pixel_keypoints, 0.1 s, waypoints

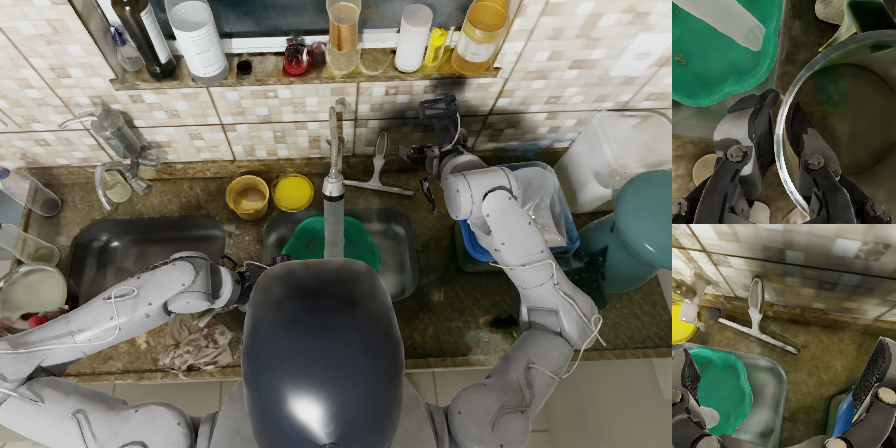R 194 -171 943, -18 -50 85, 98 -19 9, 121. L -126 170 1015, 60 25 76, 18 89 -43, 7. Camera 1247, 0 -40 -92

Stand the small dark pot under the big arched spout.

L405601497446617498445605495
